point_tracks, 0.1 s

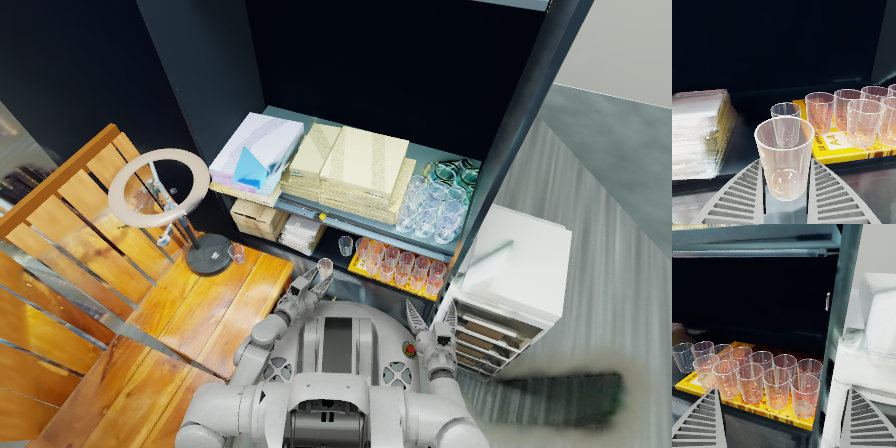R 276 236 1179, 7 -56 82, 100 3 -6, 118. L -39 167 1355, 48 -45 75, 85 43 -30, 43. Camera 1279, -1 -57 -82
0: (435.3, 336.9, 1.080)
1: (406.1, 303.4, 1.184)
2: (453.8, 305.5, 1.175)
10: (305.3, 294.0, 1.264)
11: (332.5, 277.8, 1.345)
12: (316.6, 269.1, 1.364)

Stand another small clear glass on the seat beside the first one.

10: (290.8, 294.6, 1.268)
11: (315.3, 275.7, 1.355)
12: (299.7, 269.4, 1.369)
